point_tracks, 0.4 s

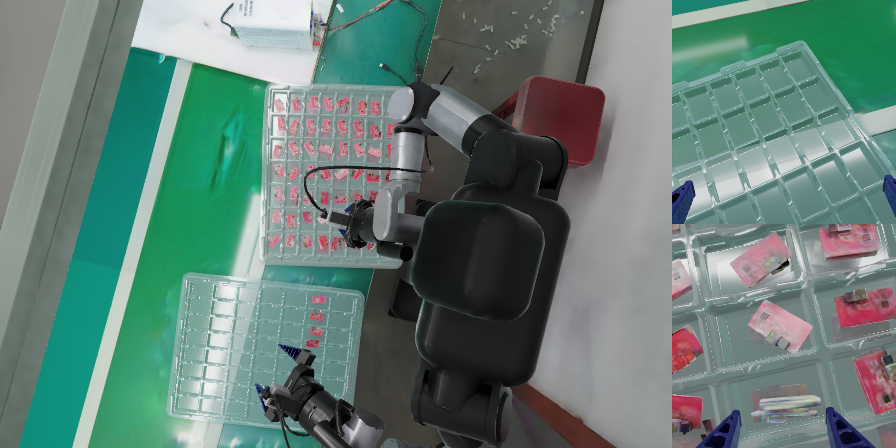R 18 -9 1311, -50 -6 86, 22 -97 5, 47. L -153 328 1118, -71 -39 59, 50 -87 2, 103. Camera 1360, 0 -5 -100
0: (367.6, 223.7, 1.208)
1: (340.1, 232.9, 1.310)
2: (345.5, 208.8, 1.313)
10: (304.6, 397.8, 1.048)
11: (283.1, 343.0, 1.120)
12: (256.1, 389.8, 1.117)

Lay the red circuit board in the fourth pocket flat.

0: (367.7, 223.7, 1.213)
1: (341.2, 229.1, 1.316)
2: (345.0, 212.0, 1.318)
